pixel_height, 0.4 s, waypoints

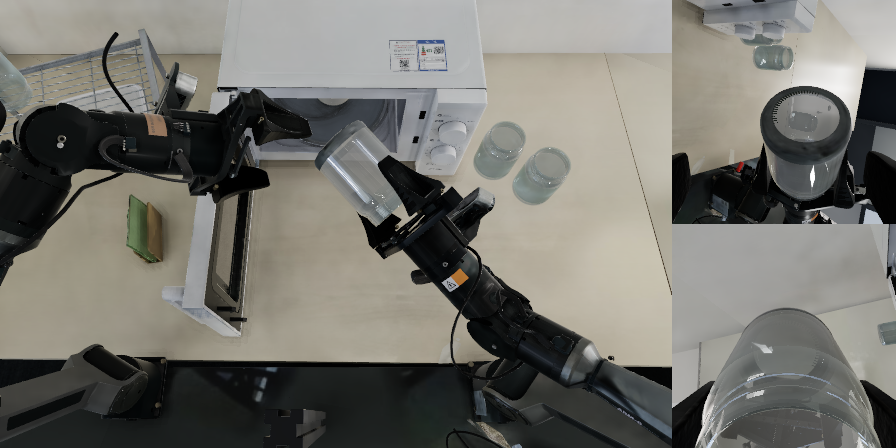R 39 506 258, -67 -24 70, -38 92 -5, 75. L -75 467 278, 79 56 24, 55 -82 14, 99. Camera 866, -2 93 38, 100 2 0

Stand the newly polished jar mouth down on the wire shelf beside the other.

R375184360500500500459 L335157389494506490501
